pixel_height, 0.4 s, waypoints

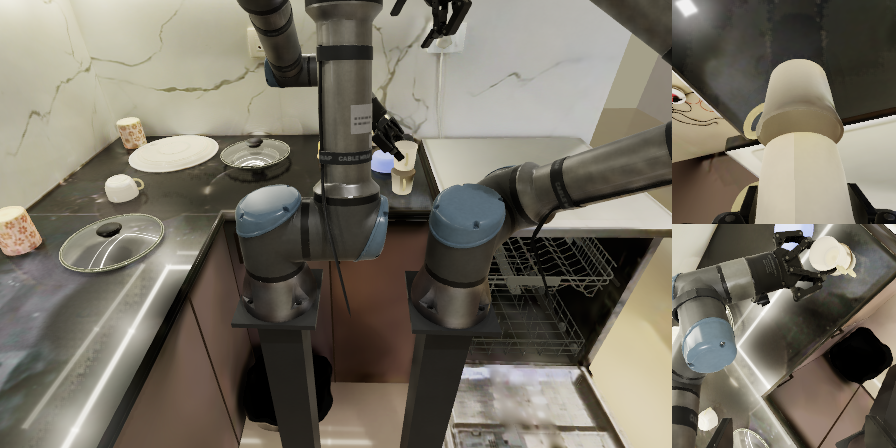R 134 122 805, -40 85 35, 57 53 -62, 87. L 177 461 1000, 63 71 -30, 41 1 91, 62. Camera 579, -1 57 82, 100 3 0

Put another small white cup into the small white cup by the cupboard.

L403157106500500500461
